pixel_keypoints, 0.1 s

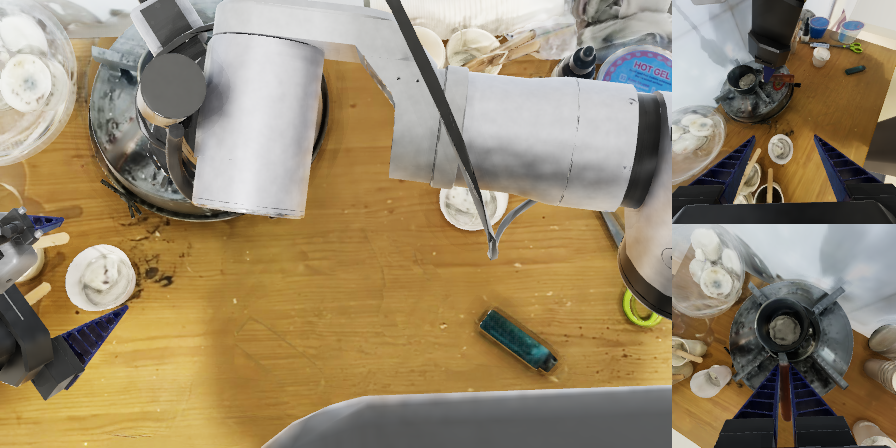R -103 -84 820, -26 -11 96, 83 -53 17, 15. L -200 35 755, 59 -32 74, 61 78 -15, 88. Camera 880, 0 -20 -98

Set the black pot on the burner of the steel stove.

R404358500355380498409331502 L129655500292649500212483501
